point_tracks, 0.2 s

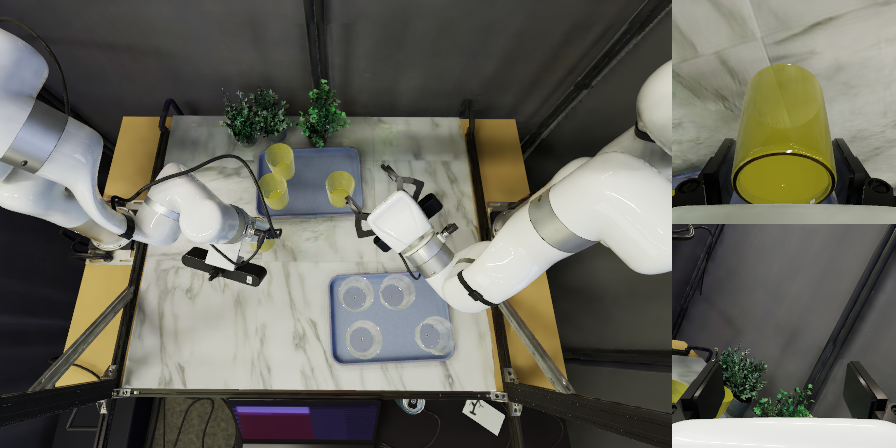R 57 -88 680, -66 -75 -1, 73 -64 -26, 88. L -197 13 839, 7 7 100, -96 -26 9, 65. Camera 872, 0 -33 -94
0: (402.9, 225.2, 0.680)
1: (344.4, 198.3, 0.694)
2: (384.2, 162.7, 0.665)
10: (240.2, 226.3, 0.720)
11: (241.5, 224.7, 0.843)
12: (273.4, 233.7, 0.835)

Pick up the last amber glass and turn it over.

0: (403.0, 225.2, 0.680)
1: (344.3, 198.5, 0.693)
2: (384.3, 162.6, 0.665)
10: (239.4, 218.5, 0.707)
11: (244.0, 223.7, 0.829)
12: (269.1, 230.4, 0.822)
